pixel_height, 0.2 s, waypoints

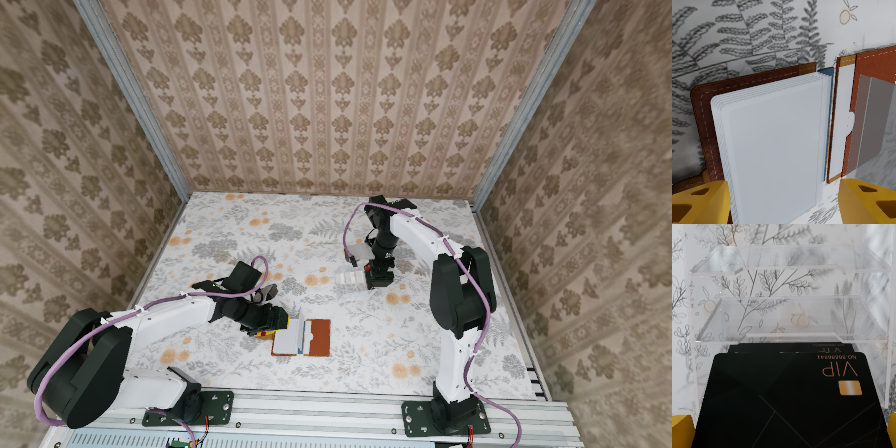R 121 746 464, -13 99 -3, -9 2 100, 84. L -148 794 307, 57 82 -1, 82 -57 -2, 48. Camera 837, 1 76 65, 100 -1 0

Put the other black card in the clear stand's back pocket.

R371272076501501500498 L276332035498500501501
